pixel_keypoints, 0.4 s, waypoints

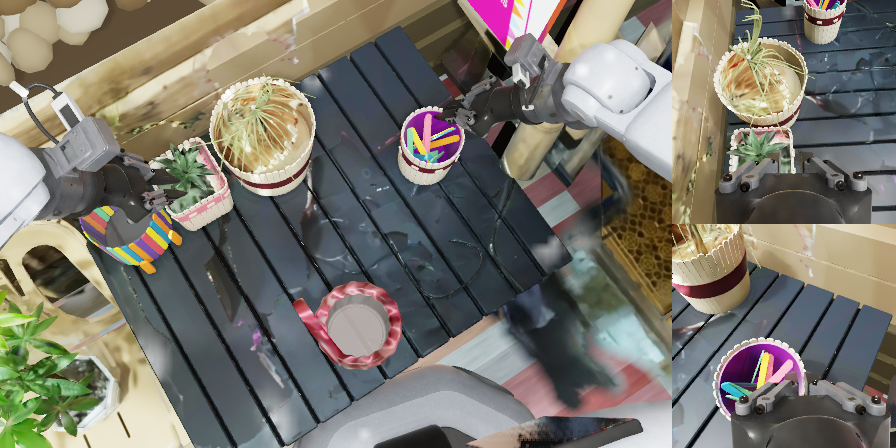R 163 -173 1030, -55 -2 83, 46 -84 28, 8. L -214 -49 885, 39 -3 92, 51 84 -19, 20. Camera 1036, 0 -28 -96

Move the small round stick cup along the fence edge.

R668303457605328463610312461 L282443500351466499336426500
